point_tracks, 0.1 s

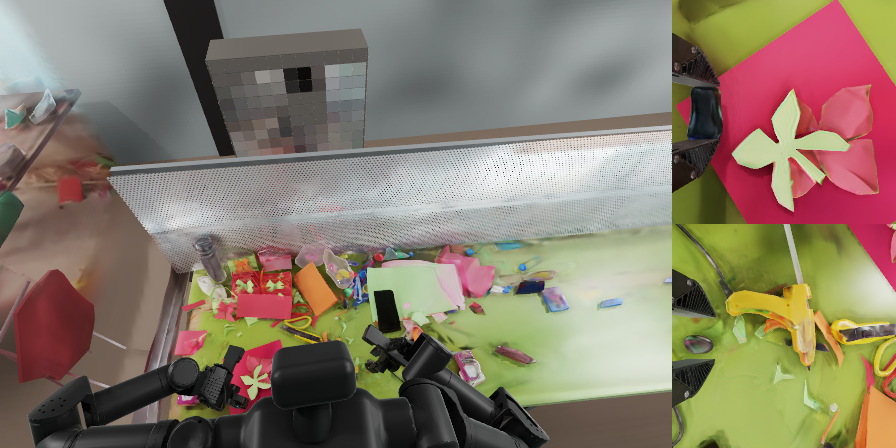R 122 452 1178, -38 41 83, 46 -69 56, 39. L -325 578 1135, 3 60 80, 97 16 -16, 50. Camera 1264, -3 -63 -77
0: (390.3, 354.5, 1.079)
1: (368.5, 366.3, 1.162)
2: (375.7, 350.4, 1.195)
10: (225.4, 393.9, 1.040)
11: (245.9, 404.6, 1.130)
12: (226.0, 399.3, 1.141)

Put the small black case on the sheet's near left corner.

0: (390.3, 354.5, 1.079)
1: (368.6, 366.1, 1.162)
2: (375.6, 350.5, 1.194)
10: (225.8, 395.8, 1.043)
11: (244.5, 406.0, 1.133)
12: (227.9, 401.6, 1.143)
